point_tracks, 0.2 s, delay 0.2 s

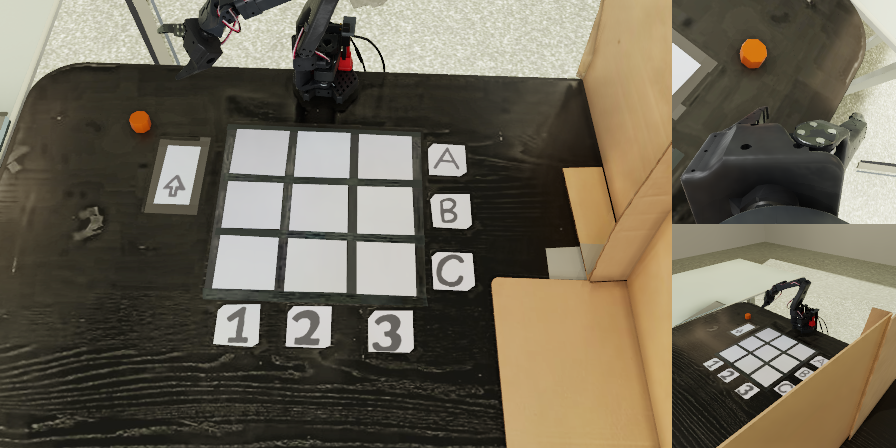R -254 -251 988, -64 45 63, -50 -86 11, 68. Camera 795, 3 -53 -85
0: (214.7, 16.1, 0.913)
1: (188.8, 89.1, 0.983)
2: (162.5, 42.6, 0.993)

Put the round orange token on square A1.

0: (181.0, 31.0, 0.898)
1: (164.4, 108.0, 0.966)
2: (147.2, 67.8, 0.994)
